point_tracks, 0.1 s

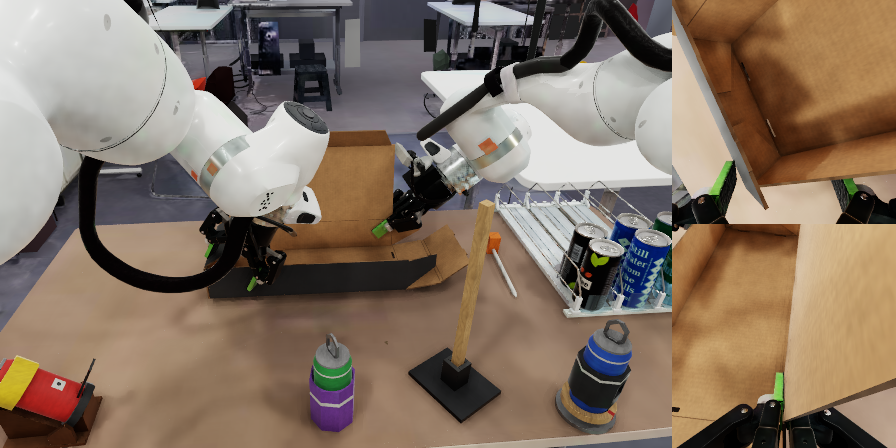R 90 12 991, -77 60 21, -15 -50 85, 5. L -186 83 834, -44 65 62, 80 60 -7, 84. Camera 564, 0 -86 -52
0: (425.9, 194.4, 0.965)
1: (380.5, 232.7, 0.980)
2: (377.7, 226.5, 1.002)
10: (252.3, 227.0, 0.759)
11: (253.3, 289.4, 0.830)
12: (206.9, 253.2, 0.837)

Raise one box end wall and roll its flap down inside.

0: (425.8, 194.5, 0.965)
1: (380.2, 232.1, 0.982)
2: (378.0, 227.2, 0.999)
10: (247.9, 225.4, 0.757)
11: (257.4, 289.9, 0.825)
12: (210.0, 257.1, 0.841)
